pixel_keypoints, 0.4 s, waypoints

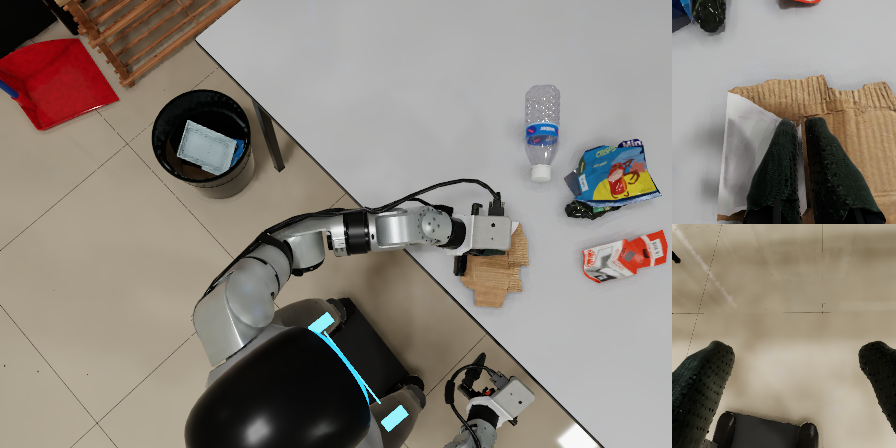R 299 276 1045, 44 -50 75, 73 68 2, 74. L 266 38 934, 80 17 57, -11 98 -14, 3. Camera 956, 0 -21 -98

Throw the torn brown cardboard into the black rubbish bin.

R645796500 L606501452661523451661507451
